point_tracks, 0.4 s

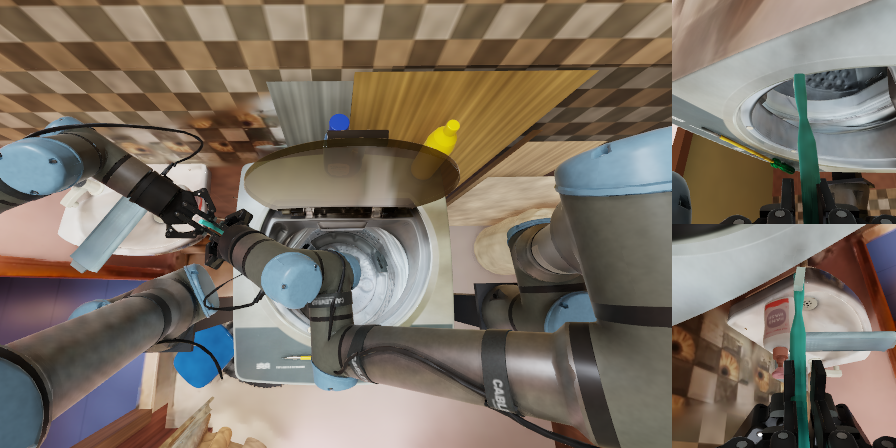R -265 14 590, -68 -21 70, -49 84 -23, 15. L -276 17 623, 67 55 50, 52 -83 22, 16. Camera 761, 1 -24 -97
0: (239.1, 244.2, 0.506)
1: (220.6, 223.6, 0.594)
2: (211.3, 236.9, 0.586)
10: (167.2, 200.5, 0.564)
11: (222.5, 224.7, 0.627)
12: (212.9, 237.7, 0.619)

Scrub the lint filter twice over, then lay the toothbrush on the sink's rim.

0: (239.1, 244.2, 0.506)
1: (219.2, 225.6, 0.593)
2: (212.7, 234.8, 0.588)
10: (167.1, 200.5, 0.563)
11: (220.4, 227.6, 0.625)
12: (215.0, 234.9, 0.621)
